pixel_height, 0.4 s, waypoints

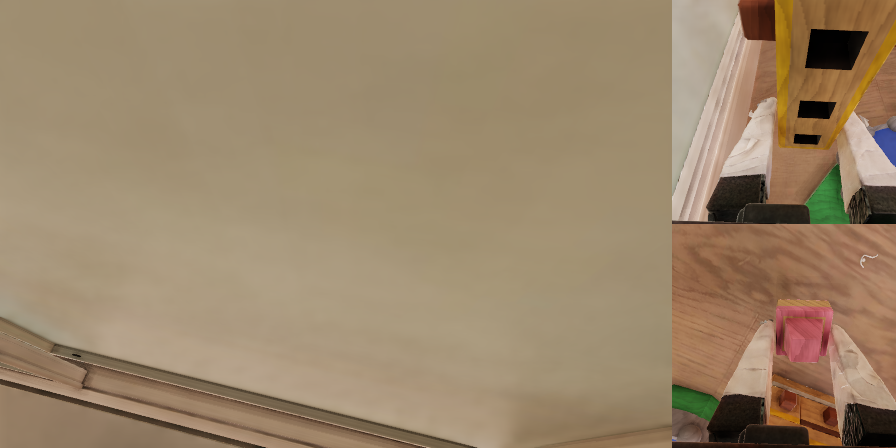R -172 890 404, -7 99 -8, -26 6 96, 30. L 33 786 248, -96 22 15, 22 32 92, 31. Camera 952, 0 89 46, 100 0 0

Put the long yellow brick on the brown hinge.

R251253026505497509470 L356311166500500500469
